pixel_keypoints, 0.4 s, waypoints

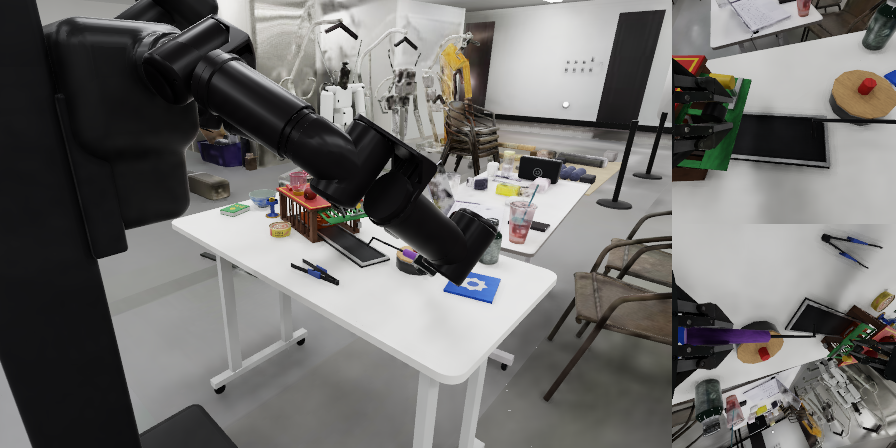R 217 88 1007, 3 18 98, 59 -80 12, 20. L 28 -50 1267, 40 74 55, -75 61 -27, 24. Camera 542, 0 -93 -36

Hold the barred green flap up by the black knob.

R597546500585558501590549499 L494446506506496507513486504
